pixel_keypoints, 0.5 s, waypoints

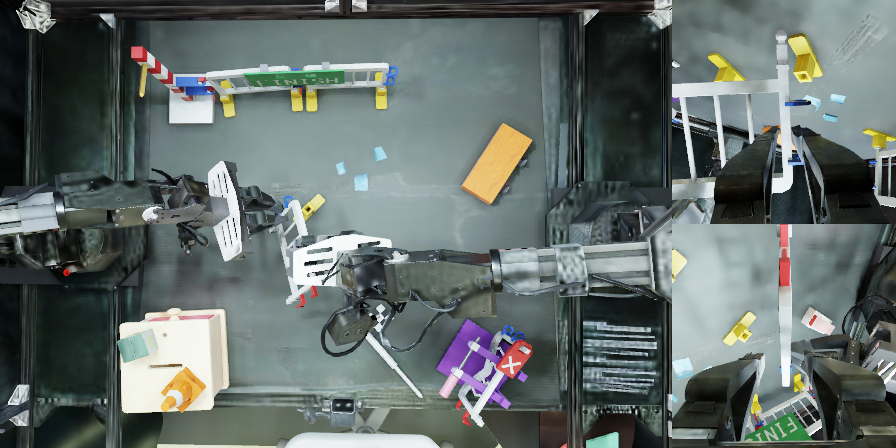R -39 30 680, -50 -11 86, -87 7 -50, 33. L -92 -17 742, 66 7 75, -26 -91 31, 8. Camera 853, -3 -2 -100

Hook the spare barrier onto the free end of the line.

R508543516482521511454525515 L387476514444480514447496518
